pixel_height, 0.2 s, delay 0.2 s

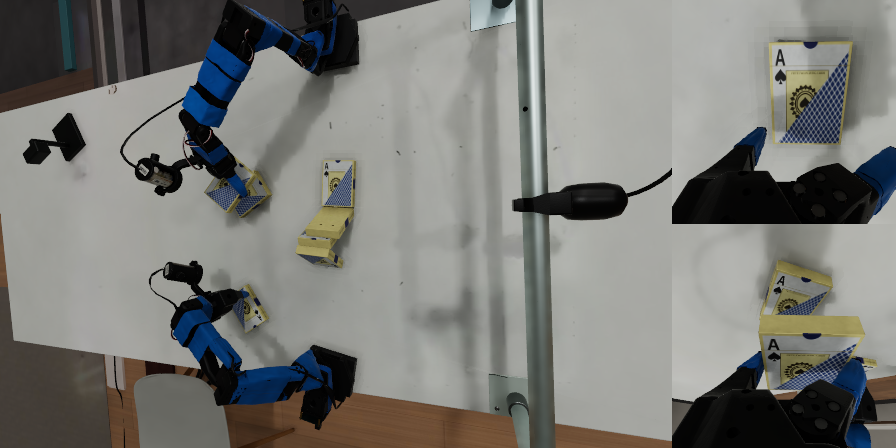R -434 539 40, -37 82 -44, 80 3 -60, 65. L -457 604 -216, 7 100 -5, -82 3 -57, 84. Camera 645, -36 93 -7, 93 36 0

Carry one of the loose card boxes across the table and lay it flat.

R218160086500516500460 L239299041500500500501
